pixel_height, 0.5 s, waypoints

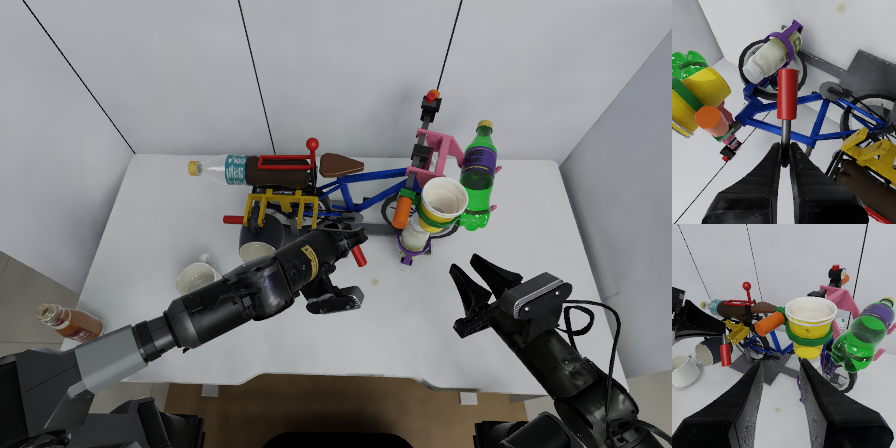R 185 518 216, -45 21 87, 89 9 44, 31. L 5 557 296, 45 61 66, -82 58 3, 7. Camera 850, -1 87 49, 100 1 0

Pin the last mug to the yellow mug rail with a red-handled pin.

R408244358520464502499 L345216356537525507493
